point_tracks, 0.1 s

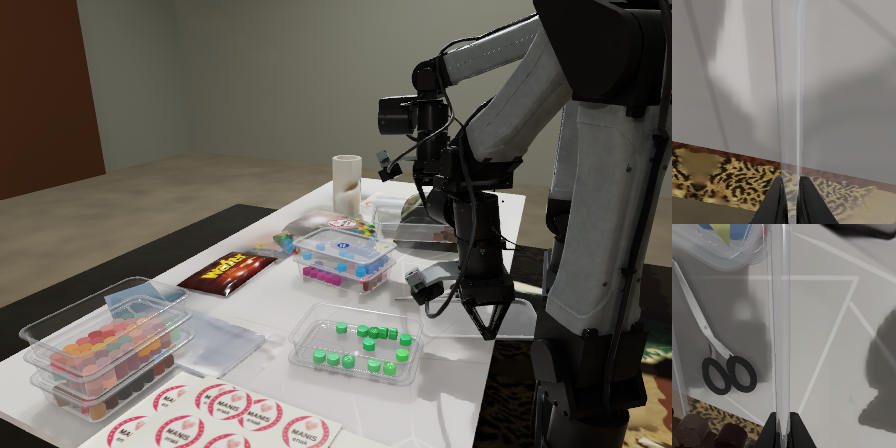R 178 -29 882, -1 100 8, 14 -8 99, 5. L 214 148 660, 17 95 26, 15 -29 95, 8. Camera 394, 0 -94 -33
0: (432.1, 144.5, 0.873)
1: (430.7, 208.9, 0.870)
2: (430.0, 208.3, 0.895)
10: (479.9, 249.5, 0.628)
11: (485.7, 324.1, 0.673)
12: (488.9, 334.1, 0.646)

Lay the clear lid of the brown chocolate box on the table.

0: (432.1, 144.5, 0.873)
1: (430.7, 208.9, 0.871)
2: (430.0, 208.4, 0.894)
10: (477.7, 247.8, 0.631)
11: (483.7, 322.3, 0.675)
12: (486.3, 330.7, 0.653)
